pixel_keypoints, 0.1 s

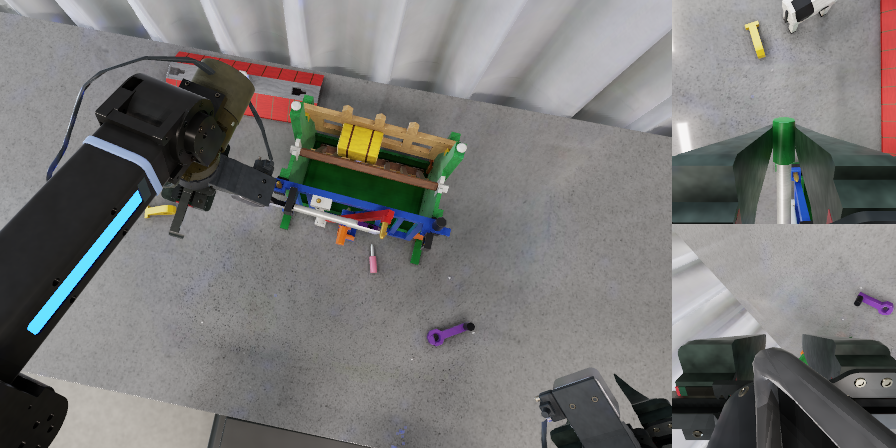R 288 180 484, 23 -44 87, -75 49 45, 36. L -192 -62 621, -25 8 96, 27 -95 15, 17. Camera 768, 1 -21 -98

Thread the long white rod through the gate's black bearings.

R804885500793734498737761502 L359404505367423503361443507
